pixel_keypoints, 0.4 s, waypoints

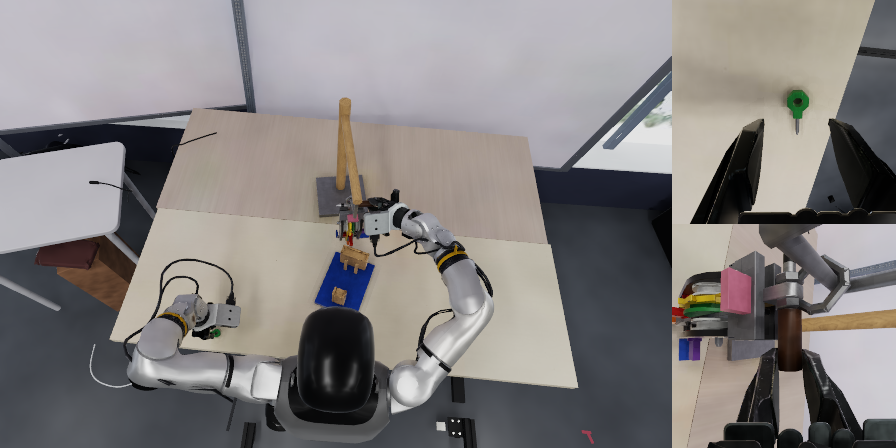R 87 -49 958, -56 -33 76, -3 -91 -42, 16. L -311 258 979, 2 47 88, 3 88 -47, 44. Camera 1041, 2 -49 -87

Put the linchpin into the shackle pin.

R569494500535476497535464503 L366644541379678538381646534
